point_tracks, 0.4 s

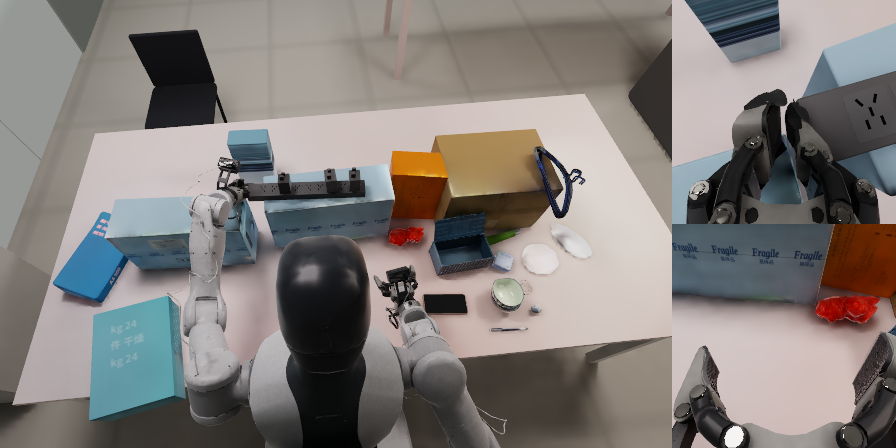R 190 158 1298, -24 -68 69, 97 -24 10, 120. L -327 -132 1364, 20 -37 91, 97 20 -14, 0. Camera 1401, -2 -51 -86
0: (404.9, 299.8, 1.216)
1: (372.2, 276.0, 1.291)
2: (411.5, 265.6, 1.305)
10: (228.8, 197.3, 1.256)
11: (246.8, 187.4, 1.363)
12: (241.5, 186.4, 1.366)

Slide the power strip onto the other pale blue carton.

10: (247.5, 199.7, 1.255)
11: (264.5, 190.0, 1.362)
12: (259.2, 188.9, 1.365)
